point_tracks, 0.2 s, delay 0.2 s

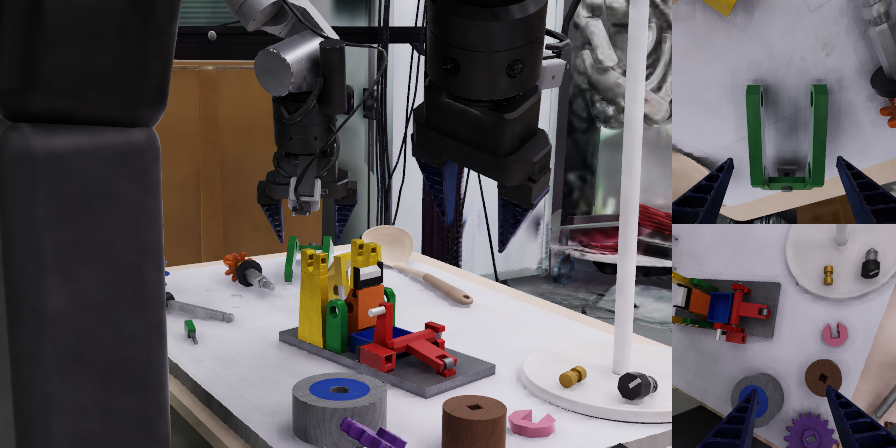R 124 3 862, 9 72 69, 76 40 -51, 56. L -40 20 1458, 2 89 45, -100 -1 5, 81. Camera 385, 0 -98 -21
0: (478.1, 120.4, 0.779)
1: (441.7, 211.1, 0.882)
2: (513.3, 245.2, 0.843)
10: (306.9, 163.4, 1.404)
11: (275.6, 237.0, 1.461)
12: (343.0, 237.4, 1.456)

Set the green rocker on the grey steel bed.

0: (478.0, 120.3, 0.779)
1: (441.5, 210.9, 0.882)
2: (513.2, 245.1, 0.843)
10: (303.3, 173.4, 1.405)
11: (271.2, 246.5, 1.461)
12: (339.4, 247.6, 1.456)
